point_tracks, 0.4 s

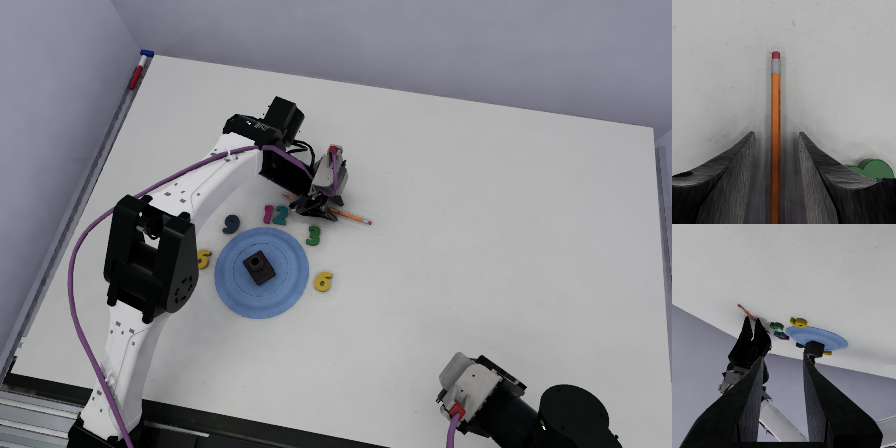R 165 203 603, -54 -40 74, -60 80 -1, 32. L 1 -29 827, 82 45 36, -34 88 -34, 31. Camera 779, 0 -36 -93
0: (528.1, 433.5, 0.514)
1: (464.7, 353.7, 0.603)
2: (442.5, 383.3, 0.603)
10: (283.0, 178.4, 0.784)
11: (332.1, 220.8, 0.818)
12: (341.2, 197.8, 0.836)

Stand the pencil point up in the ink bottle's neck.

0: (528.8, 434.4, 0.512)
1: (465.1, 353.7, 0.600)
2: (442.7, 383.3, 0.600)
10: (282.7, 178.7, 0.785)
11: (334.7, 213.5, 0.825)
12: (338.2, 204.5, 0.832)
